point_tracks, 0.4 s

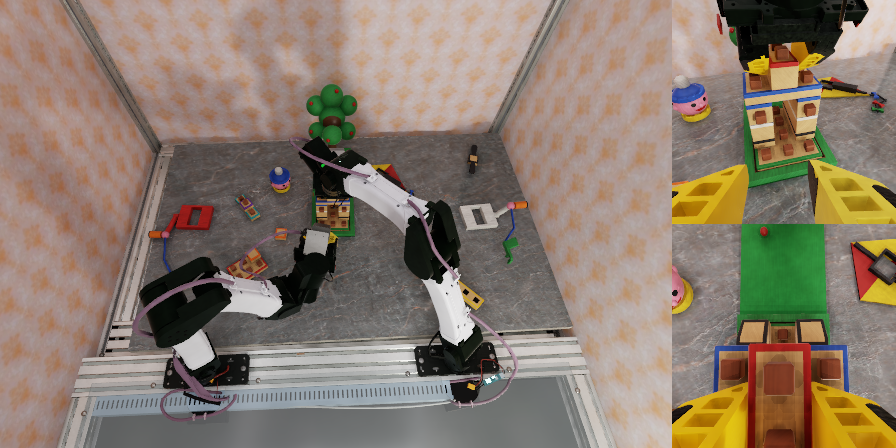R -9 -98 1018, -2 1 100, 100 0 2, 31. L -37 31 955, 18 -69 70, 98 16 -9, 37. Camera 956, 0 -52 -85
0: (333.4, 183.2, 0.898)
1: (323.5, 188.6, 1.017)
2: (342.1, 188.5, 1.018)
10: (311.0, 272.2, 0.872)
11: (332.5, 237.7, 0.953)
12: (310.9, 234.0, 0.958)

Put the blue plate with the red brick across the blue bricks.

0: (333.2, 183.4, 0.900)
1: (321.6, 189.0, 1.019)
2: (343.8, 188.9, 1.020)
10: (311.0, 272.2, 0.872)
11: (332.3, 237.6, 0.953)
12: (311.0, 234.0, 0.958)
